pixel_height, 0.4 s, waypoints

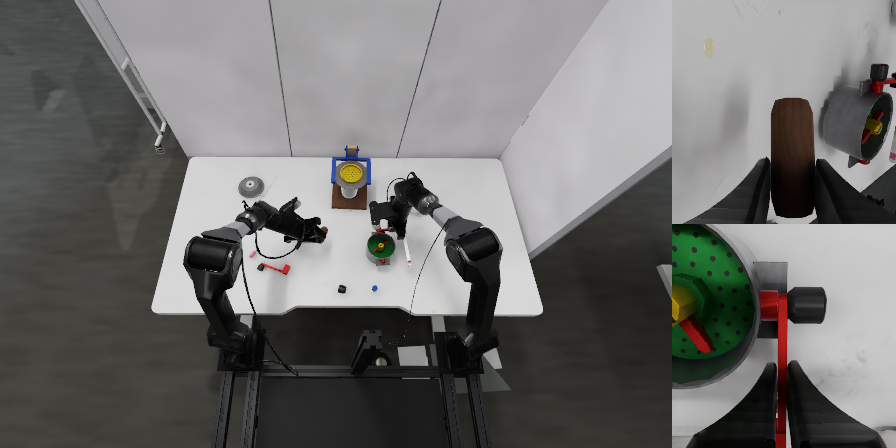R 185 975 511, -7 100 -1, -8 1 100, 5. L -47 948 466, 70 71 6, 71 -70 9, 24. Camera 1043, 1 88 47, 100 -1 0

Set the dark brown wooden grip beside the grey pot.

R392228069500501500495 L339252089418456484497
